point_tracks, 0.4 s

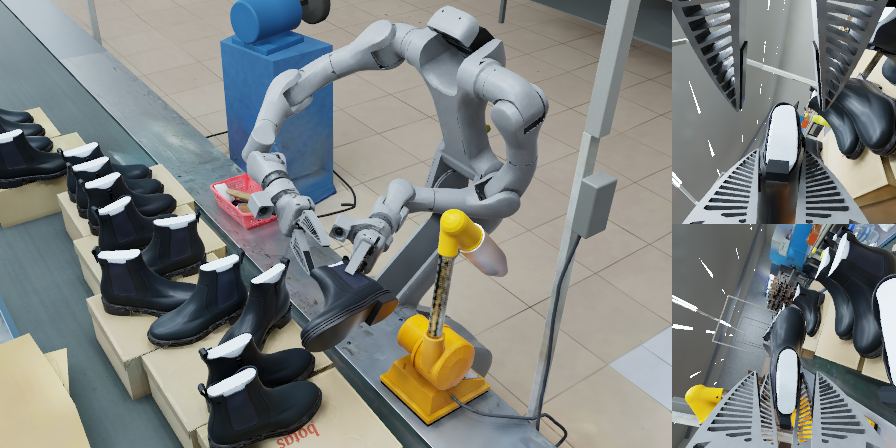R -41 70 1631, 40 64 -66, -35 77 54, 73. L 20 120 1597, -33 44 -84, -35 77 54, 53. Camera 1312, 0 -83 -56
0: (297.2, 221.1, 1.710)
1: (324.6, 240.0, 1.606)
2: (310.3, 271.9, 1.656)
10: (362.3, 253.9, 1.697)
11: (339.5, 292.8, 1.617)
12: (351.7, 267.9, 1.577)

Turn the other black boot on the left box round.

0: (298.6, 232.4, 1.680)
1: (329.2, 252.1, 1.579)
2: (315.4, 284.5, 1.631)
10: (362.3, 253.9, 1.698)
11: (342.8, 286.1, 1.606)
12: (348.2, 274.9, 1.588)
